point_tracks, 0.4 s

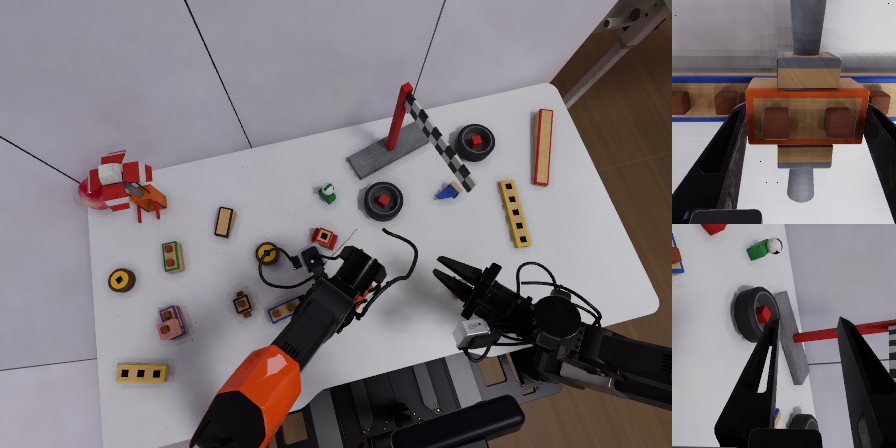R 184 76 647, -77 -49 40, 7 -69 -72, 32. L -20 137 756, -11 4 99, 90 -41 11, 63. Camera 823, 0 -28 -96
0: (507.0, 307.5, 0.599)
1: (437.3, 276.4, 0.666)
2: (445.3, 258.1, 0.628)
10: (331.6, 300.7, 0.637)
11: (344.5, 282.0, 0.761)
12: (307.4, 299.6, 0.752)

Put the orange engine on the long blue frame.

0: (507.0, 307.4, 0.598)
1: (437.2, 276.4, 0.666)
2: (445.5, 257.8, 0.628)
10: (332.1, 304.3, 0.642)
11: (340.7, 284.7, 0.764)
12: (311.7, 299.4, 0.757)
